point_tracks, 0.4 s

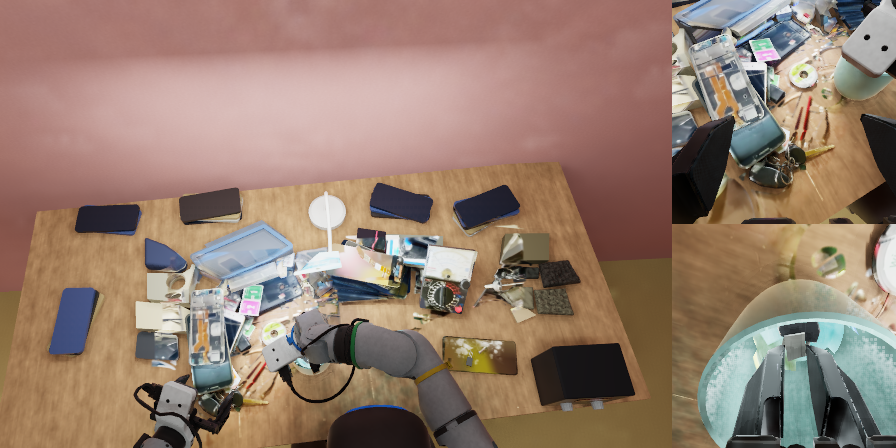R -49 261 968, -4 49 87, -43 -80 43, 14. L -221 282 816, 29 -43 85, 94 28 -18, 82. Camera 1030, -1 -45 -89
0: (311.4, 335.9, 0.863)
1: (315.0, 360.3, 0.960)
2: (308.3, 345.2, 0.975)
10: (165.1, 446.6, 0.714)
11: (234.0, 399.0, 0.807)
12: (180.9, 378.5, 0.826)

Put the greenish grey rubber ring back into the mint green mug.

0: (312.5, 334.7, 0.866)
1: (317.6, 360.8, 0.962)
2: (308.6, 340.4, 0.981)
